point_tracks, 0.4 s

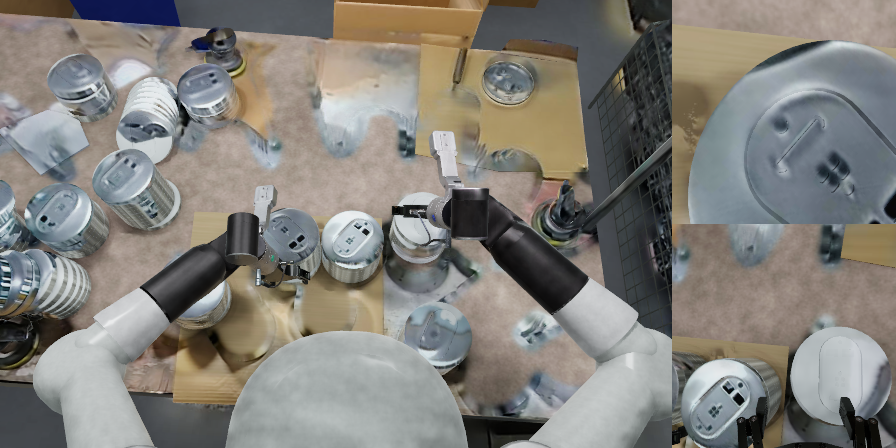R 164 -28 1120, -19 -5 98, 98 0 19, 69. L -106 126 1213, 25 38 89, 97 -12 -22, 69. Camera 1204, 2 -39 -92
0: (437.7, 212.2, 1.003)
1: (395.1, 210.2, 1.112)
2: (436.3, 210.6, 1.129)
10: (268.7, 263.7, 1.106)
11: (307.2, 278.6, 1.203)
12: (269.3, 282.4, 1.223)

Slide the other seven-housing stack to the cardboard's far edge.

0: (437.7, 212.2, 1.003)
1: (395.0, 210.0, 1.112)
2: (436.5, 210.5, 1.129)
10: (268.3, 265.7, 1.099)
11: (307.2, 280.2, 1.196)
12: (269.1, 284.1, 1.216)
